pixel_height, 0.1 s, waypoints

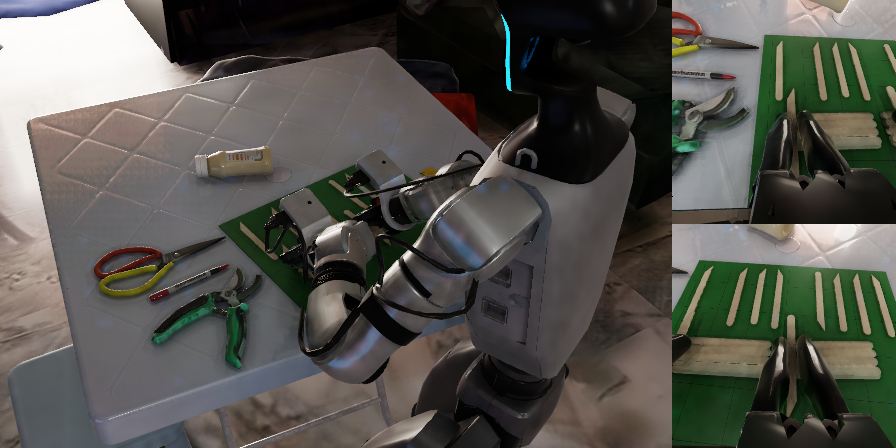R 40 721 862, -49 68 54, 75 2 66, 8. L -59 722 775, -46 68 57, 78 0 62, 8. Camera 746, 0 65 76, 100 0 0

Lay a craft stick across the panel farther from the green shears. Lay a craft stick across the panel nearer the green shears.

R364223018501500500492 L301261017500501501492
